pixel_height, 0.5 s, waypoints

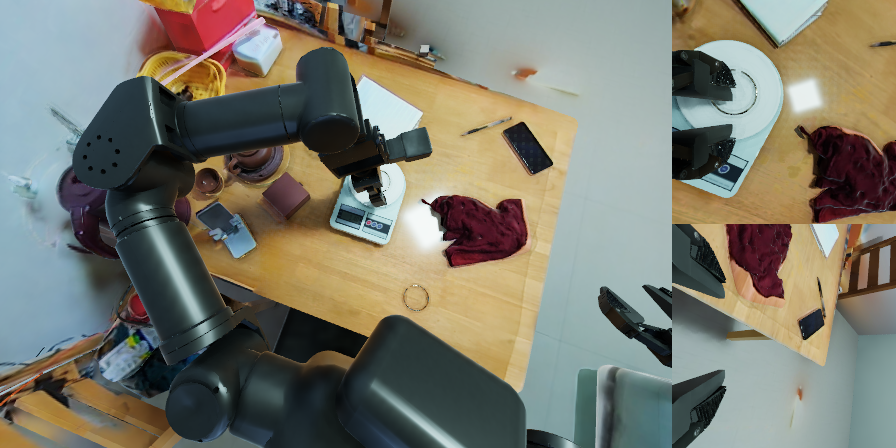R 596 583 -1, -6 59 80, 100 4 4, 82. L 100 627 226, 34 94 5, 15 -1 -99, 30. Camera 700, -1 98 21, 100 1 0

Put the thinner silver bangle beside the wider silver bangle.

L378190059500500500496
